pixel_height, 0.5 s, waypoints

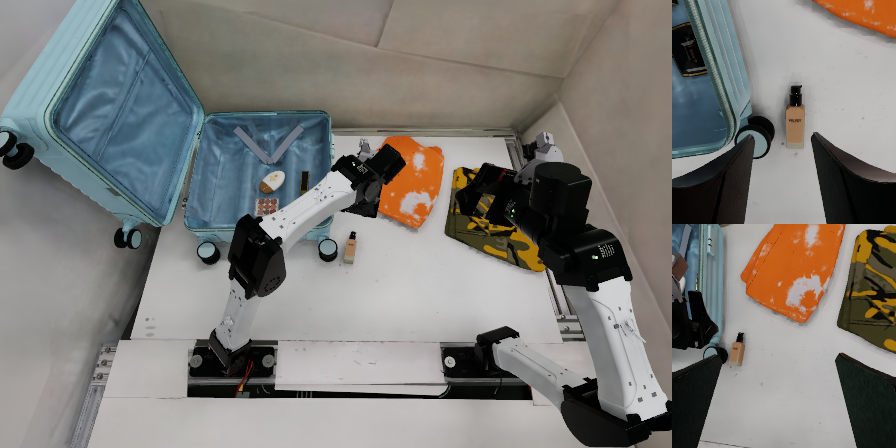R 288 602 418, -15 46 88, 95 31 1, 95. L 44 791 515, -3 86 52, 98 14 -17, 47. Camera 955, 0 86 51, 100 0 0

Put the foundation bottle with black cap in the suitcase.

R482198353500500500500 L355243067481496520501
